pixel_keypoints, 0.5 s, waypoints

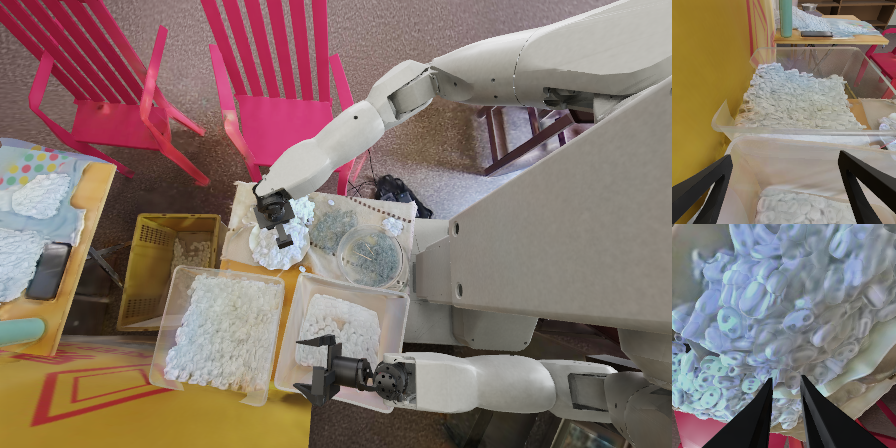R -182 -7 851, -9 28 95, -92 33 -19, 23. L -84 324 634, -93 3 36, 6 -97 24, 89. Camera 875, 0 -25 -97

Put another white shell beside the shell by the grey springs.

R437476511450492510434500508 L513720500
